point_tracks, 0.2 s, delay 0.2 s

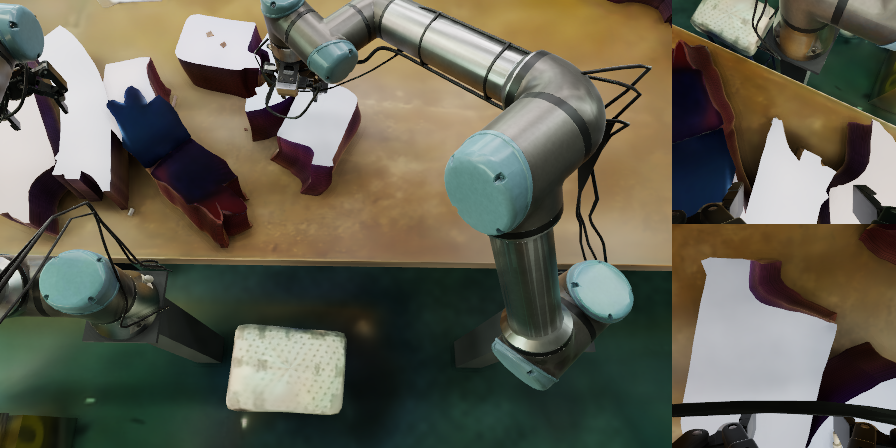R -81 -293 1097, 3 28 96, -99 -12 7, 66. L -572 -205 943, 9 54 84, -91 38 -15, 88. Camera 1075, -1 -37 -93
0: (294.6, 63.5, 0.982)
1: (319.3, 97.1, 1.094)
2: (281.8, 93.3, 1.100)
10: (2.0, 69.6, 0.843)
11: (15.4, 128.8, 0.936)
12: (70.5, 109.6, 0.951)

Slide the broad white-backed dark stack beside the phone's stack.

0: (311.7, 129.5, 0.950)
1: (340.7, 156.9, 1.061)
2: (293.8, 146.0, 1.072)
10: (2.1, 69.7, 0.843)
11: (15.4, 128.9, 0.936)
12: (70.6, 109.7, 0.952)
